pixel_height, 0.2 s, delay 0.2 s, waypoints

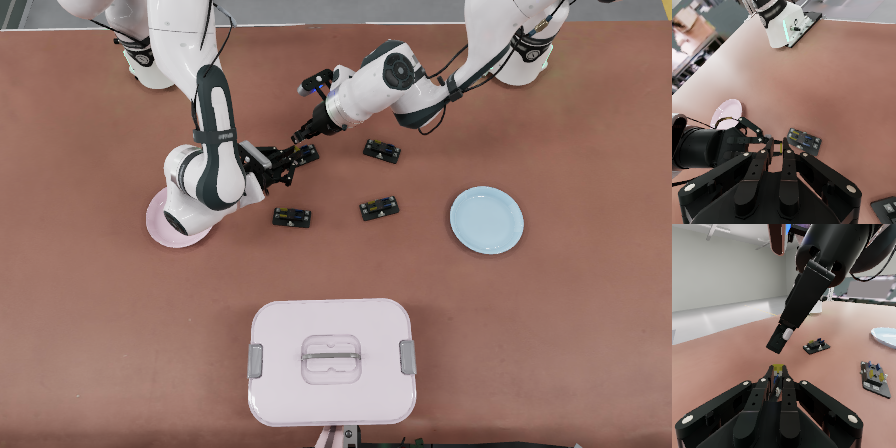R -130 933 537, 62 38 69, 74 3 -68, 16. L -112 888 555, -61 79 12, 62 37 69, 18. Camera 1034, -2 94 35, 100 2 0

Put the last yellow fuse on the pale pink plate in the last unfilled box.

R293151112500500500484 L300137146500500500499
